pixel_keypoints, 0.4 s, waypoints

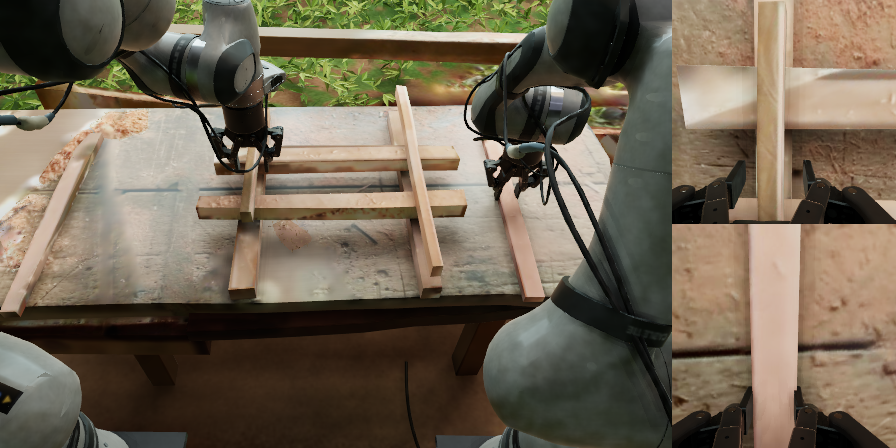R 376 -65 1100, -1 66 75, 100 3 0, 38. L -173 -118 1034, -1 65 76, 100 -3 4, 56. Camera 797, 2 -66 -75

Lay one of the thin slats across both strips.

R693359453671427457680427457 L391317458417392461383392462
